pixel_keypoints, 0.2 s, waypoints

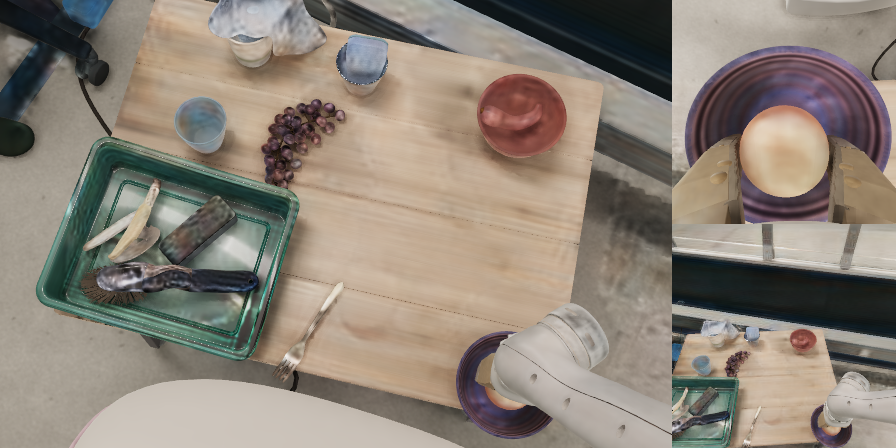R 257 237 1247, 0 30 95, -96 -26 8, 73. Camera 1307, 0 -30 -95

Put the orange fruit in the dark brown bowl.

R689725505689748505655734503
